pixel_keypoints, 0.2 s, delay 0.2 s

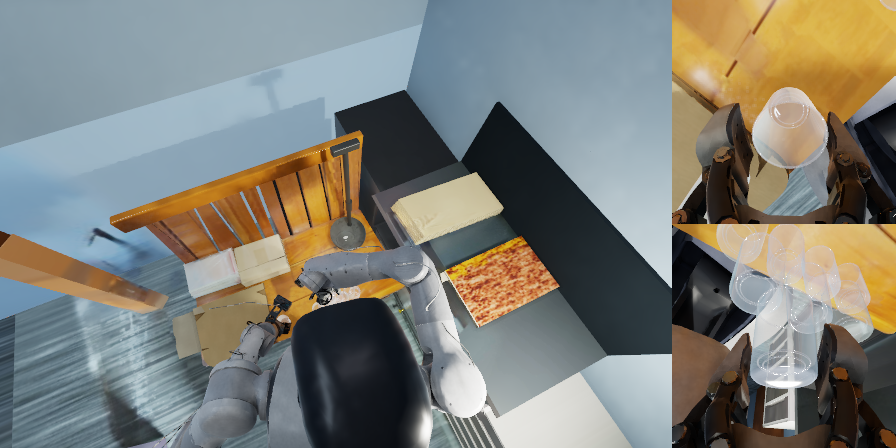R -24 288 1167, 15 51 85, 59 -73 34, 53. L -222 408 1252, 20 5 98, 89 42 -20, 63. Camera 1359, -1 -42 -91

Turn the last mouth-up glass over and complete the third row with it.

R488593495486623491501594499 L436657494451646498445641490
